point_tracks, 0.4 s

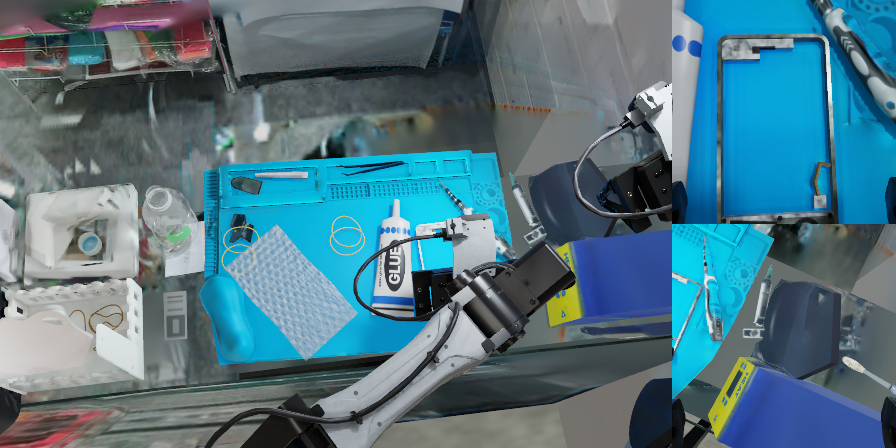R 356 -53 800, -22 0 97, 85 -48 20, 97. L 171 75 933, -2 -17 99, 99 -12 0, 98. Camera 956, 0 -36 -93
0: (717.3, 170.7, 0.683)
1: (600.2, 202.7, 0.789)
2: (676.3, 155.8, 0.812)
10: (480.4, 303.5, 0.814)
11: (503.3, 273.7, 0.932)
12: (418.0, 283.9, 0.933)

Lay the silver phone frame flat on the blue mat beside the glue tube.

0: (717.1, 170.6, 0.683)
1: (599.8, 202.7, 0.789)
2: (676.4, 155.4, 0.812)
10: (486.0, 293.4, 0.749)
11: (520.6, 254.8, 0.858)
12: (427.0, 267.8, 0.872)
